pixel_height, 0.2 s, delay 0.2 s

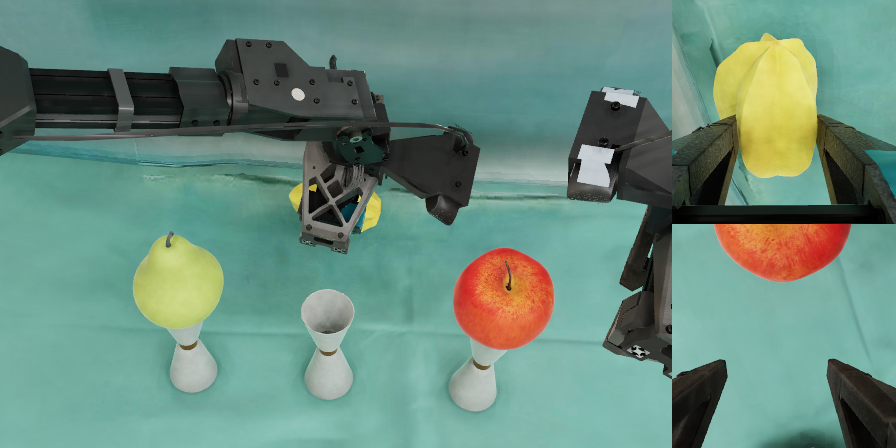R 208 512 337, -30 94 18, 39 -5 92, 54. L 4 646 558, -2 94 34, -25 33 -91, 39. Camera 715, 0 78 63, 100 0 0

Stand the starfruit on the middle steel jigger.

R621308203500500500501 L336157164463529471461
